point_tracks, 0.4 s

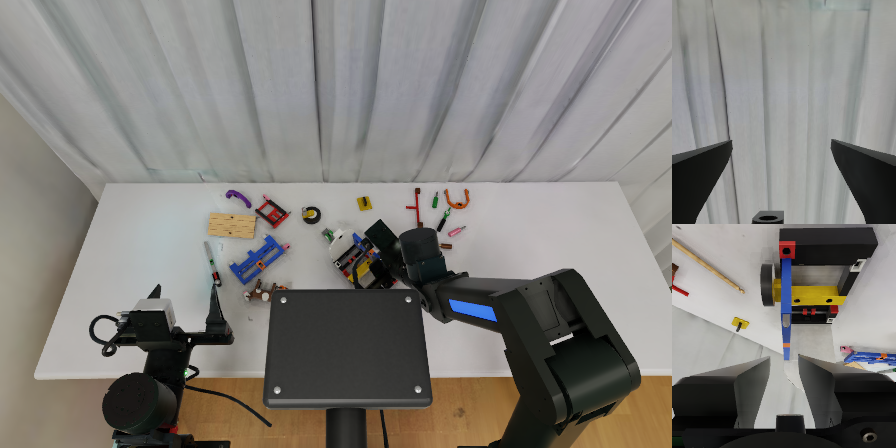R 94 64 826, -36 -18 91, -75 64 -17, 26. L -239 107 613, -1 -81 58, -100 1 -1, 84. Camera 852, 0 -52 -85
0: (410.5, 270.7, 0.716)
1: (388.1, 247.1, 0.829)
2: (372.3, 261.3, 0.822)
10: (166.7, 370.0, 0.543)
11: (151.8, 292.0, 0.613)
12: (218.1, 291.2, 0.614)

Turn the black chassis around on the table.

0: (409.6, 271.7, 0.719)
1: (386.8, 249.2, 0.833)
2: (371.4, 263.3, 0.824)
